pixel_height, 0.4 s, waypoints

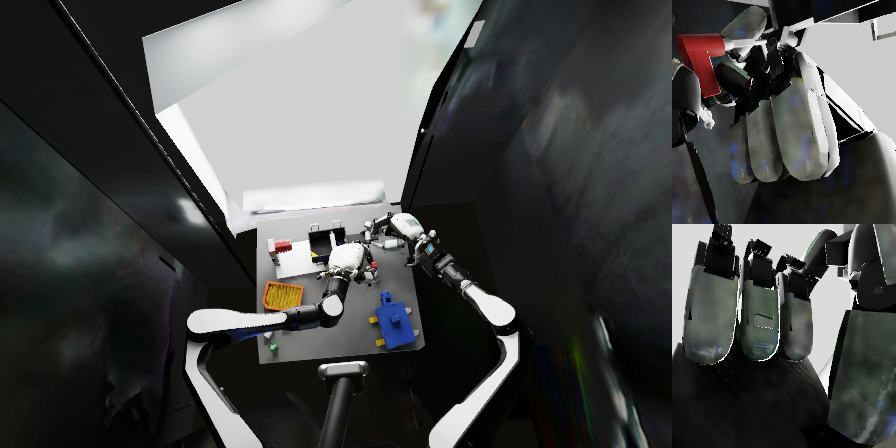R 95 1120 480, -99 4 -12, 12 8 -99, 12, tips 47 87 67, 52 52 73, 23 78 2, 36 76 -13, 48 75 -28. L 84 1072 373, 89 42 18, -18 -3 98, 12, tips 30 -94 63, 34 -60 68, 9 -85 -1, 27 -83 -16, 40 -82 -29. Camera 1189, -2 90 43, 100 2 0

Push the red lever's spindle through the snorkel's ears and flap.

R373239068499500501488t500500500l500500500 L373267117500500500488t500500500i500500500
